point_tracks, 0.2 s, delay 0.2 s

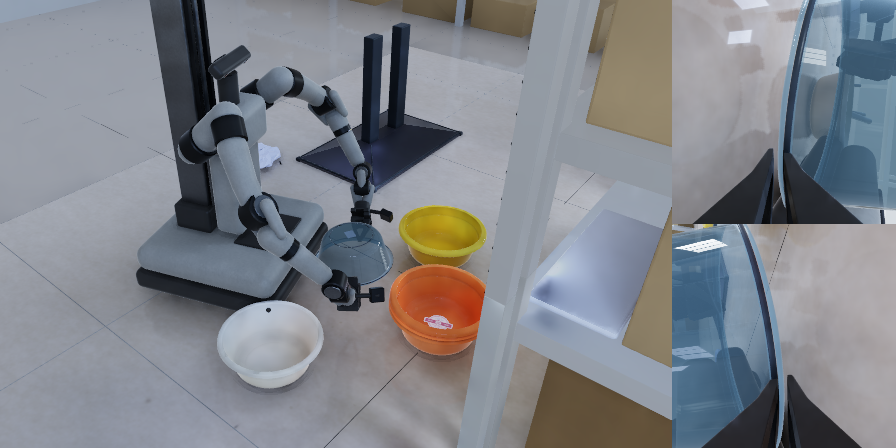R 54 193 1877, 23 -13 96, 4 99 13, 6. L 82 48 2095, -8 85 -51, -14 -52 -84, 6. Camera 1333, 0 -83 -56
0: (345.1, 296.7, 1.761)
1: (353.4, 283.0, 1.875)
2: (353.7, 291.2, 1.878)
10: (362.1, 208.4, 2.156)
11: (359.5, 236.0, 2.084)
12: (360.3, 239.8, 2.106)

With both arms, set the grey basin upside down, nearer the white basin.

0: (341.8, 302.7, 1.775)
1: (350.9, 292.3, 1.891)
2: (350.8, 298.7, 1.892)
10: (361.8, 214.7, 2.159)
11: (359.4, 244.2, 2.095)
12: (360.0, 246.7, 2.113)
